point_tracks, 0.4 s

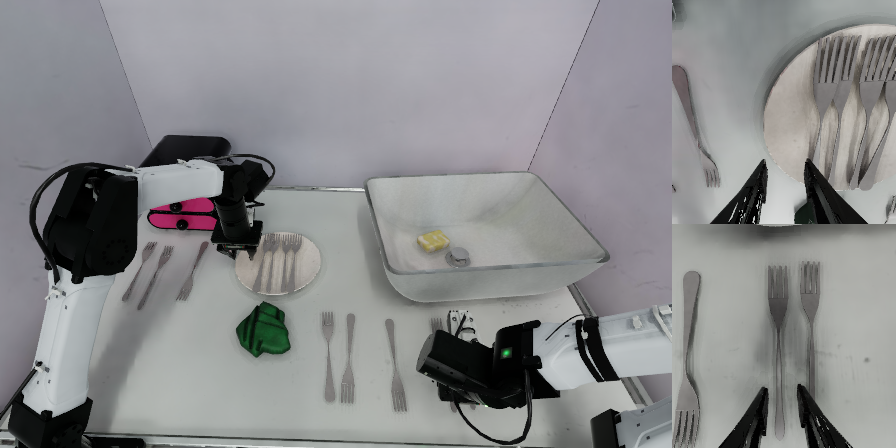R 218 282 668, 1 34 94, 100 3 -2, 27. L -218 73 851, -4 67 74, 100 4 2, 35. Camera 677, 2 -75 -66
0: (477.4, 381.8, 0.555)
1: (441.4, 376.7, 0.669)
2: (466.9, 377.6, 0.668)
10: (234.7, 220.6, 0.762)
11: (254.9, 255.6, 0.852)
12: (231.6, 254.6, 0.851)

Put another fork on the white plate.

0: (473.0, 384.3, 0.567)
1: (437.9, 378.4, 0.681)
2: (463.2, 379.3, 0.680)
10: (159.8, 218.4, 0.724)
11: (189.0, 256.3, 0.811)
12: (164.6, 255.3, 0.811)
